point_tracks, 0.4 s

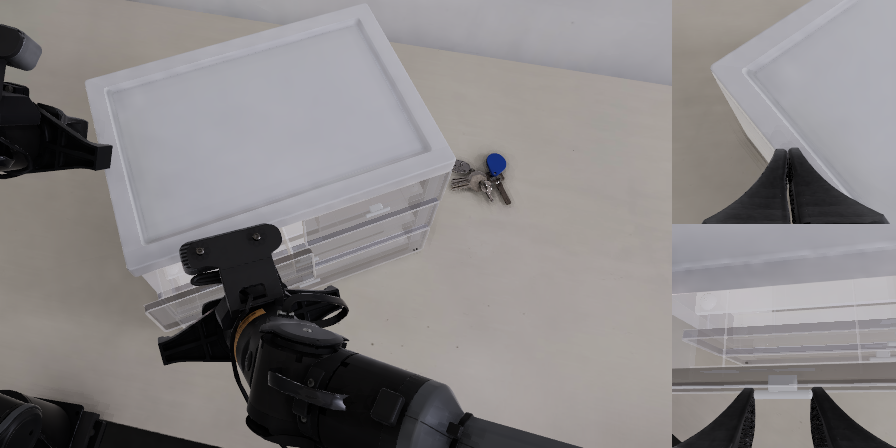R -97 83 551, -33 -7 94, 92 -24 31, 29. L -253 -91 521, 20 -20 96, 95 27 -15, 0. Camera 708, 0 -45 -89
0: (264.9, 337.1, 0.438)
1: (216.8, 312.6, 0.543)
2: (263.3, 298.8, 0.558)
10: (-32.9, 135.5, 0.406)
11: (83.1, 132.5, 0.519)
12: (64.8, 127.4, 0.522)

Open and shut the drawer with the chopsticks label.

0: (255.2, 308.8, 0.453)
1: (213.6, 284.6, 0.559)
2: (247.9, 274.9, 0.570)
10: (-33.0, 135.4, 0.406)
11: (83.1, 132.5, 0.519)
12: (64.9, 127.4, 0.522)
